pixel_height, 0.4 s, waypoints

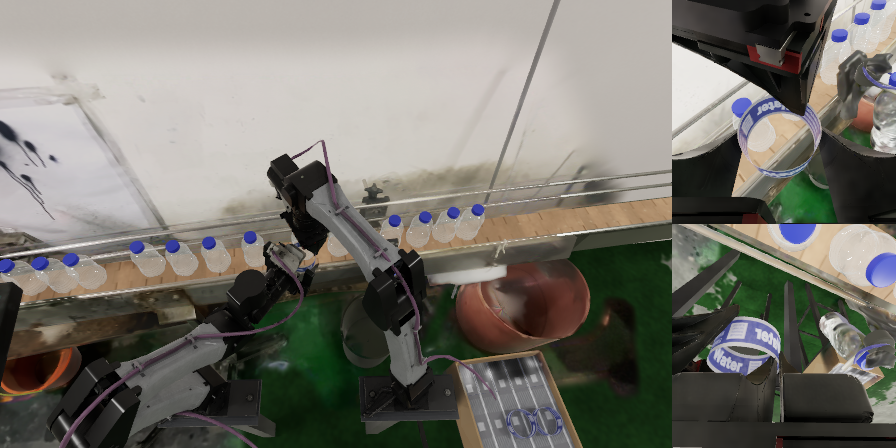R -45 765 417, -7 99 13, 85 0 52, 2. L -70 783 405, 55 11 83, 82 14 -56, 74. Camera 954, 1 84 54, 100 -1 0

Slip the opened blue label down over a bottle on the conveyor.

R313249189500500500526 L303257170500500500482
